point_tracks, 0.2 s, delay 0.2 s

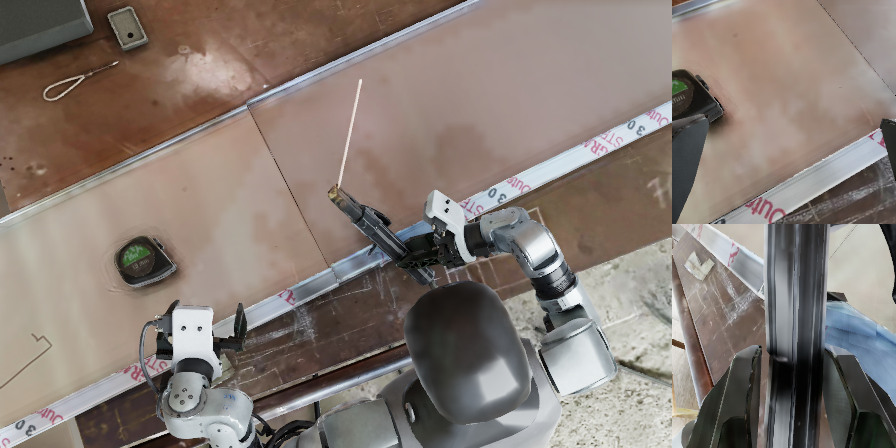R 102 49 1311, -89 23 38, 17 -62 77, 26. L -176 117 1191, 6 -67 74, 100 6 -2, 82. Camera 1367, 0 -22 -98
0: (478.6, 238.4, 1.265)
1: (401.4, 266.2, 1.294)
2: (404.7, 246.7, 1.329)
10: (192.8, 378.2, 1.101)
11: (245.4, 311.0, 1.189)
12: (172.0, 306.3, 1.192)

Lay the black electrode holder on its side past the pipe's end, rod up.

0: (479.7, 227.6, 1.239)
1: (403.1, 257.6, 1.270)
2: (403.0, 248.7, 1.285)
